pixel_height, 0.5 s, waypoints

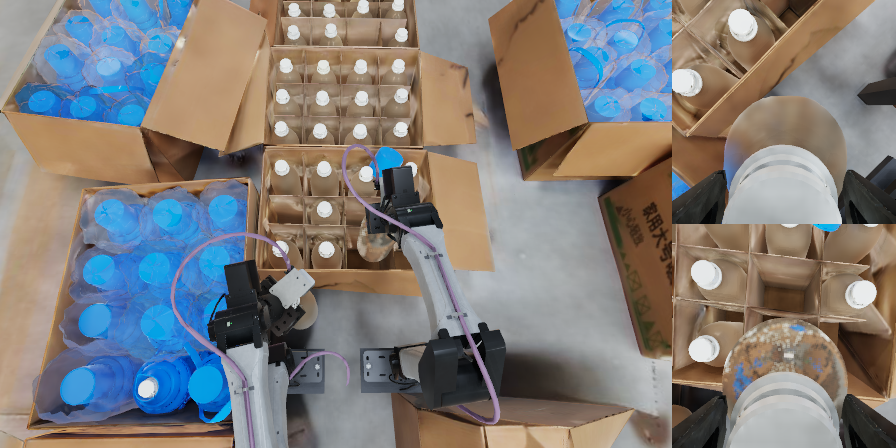R 130 771 290, -3 92 39, 99 -1 11, 59. L -97 779 89, 29 91 28, 71 -1 -70, 59. Camera 1388, 1 94 33, 100 -1 0

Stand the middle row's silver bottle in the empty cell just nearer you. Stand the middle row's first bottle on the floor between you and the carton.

R375241398500500500460 L299308411501546498460
